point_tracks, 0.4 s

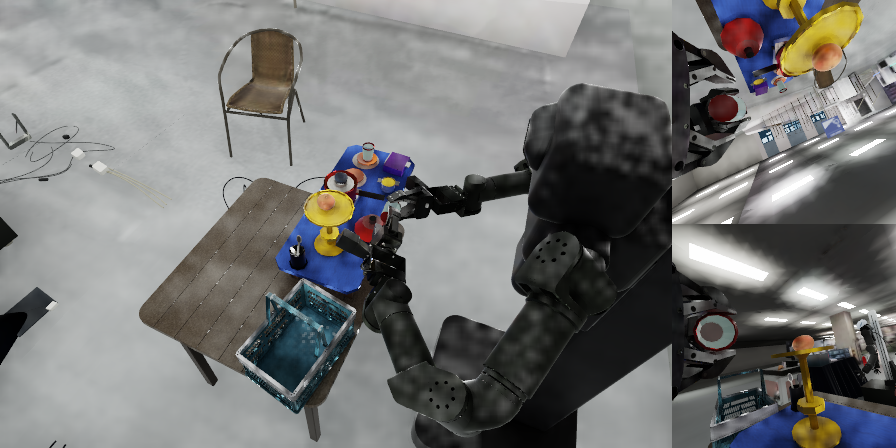R 158 -48 1162, -92 15 -35, -9 81 58, 48. L 139 -15 1113, 12 -66 74, 42 -64 -64, 67. Camera 1192, 0 -66 -75
0: (426.1, 201.7, 1.205)
1: (392.9, 197.3, 1.143)
2: (388.9, 217.0, 1.182)
10: (385.1, 249.2, 1.025)
11: (394.3, 207.9, 1.086)
12: (378.6, 228.4, 1.141)

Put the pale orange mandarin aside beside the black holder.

0: (425.2, 198.0, 1.217)
1: (389.5, 200.4, 1.176)
2: (388.2, 206.4, 1.191)
10: (382.3, 260.0, 0.992)
11: (393.3, 215.1, 1.050)
12: (374.2, 239.9, 1.114)
